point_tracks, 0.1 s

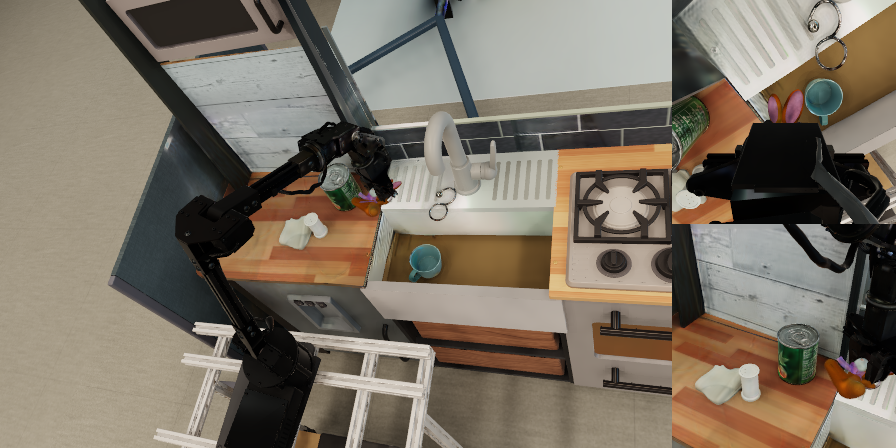R 80 -58 984, 40 50 77, 62 47 -63, 17. Camera 860, -38 -51 -77
0: (356.1, 149.6, 0.891)
1: (374.2, 186.3, 0.995)
2: (388.4, 195.6, 0.972)

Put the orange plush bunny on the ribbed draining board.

0: (373.9, 143.5, 0.908)
1: (390.5, 181.3, 1.010)
2: (402.6, 188.6, 0.991)
